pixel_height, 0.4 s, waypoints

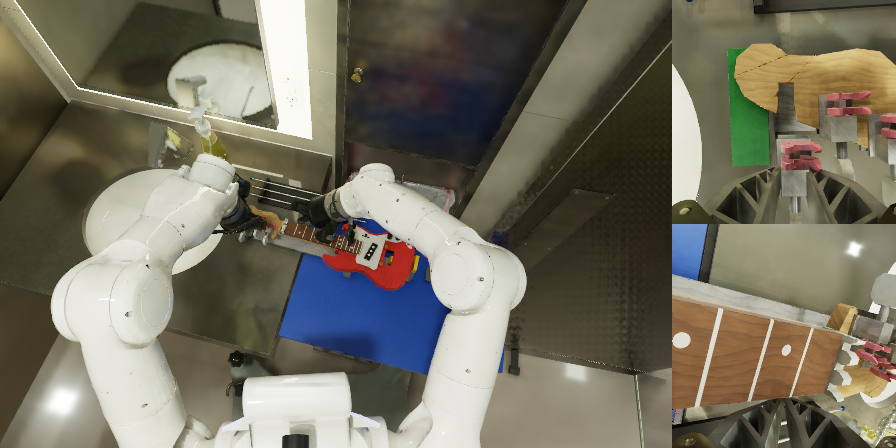R -78 985 495, -60 78 15, -80 -60 -6, 0. L -216 981 471, 6 98 17, 95 0 -31, 14. Camera 1083, 1 90 44, 100 -1 0

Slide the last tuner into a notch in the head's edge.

R300222099500500500500 L245229096500499500486
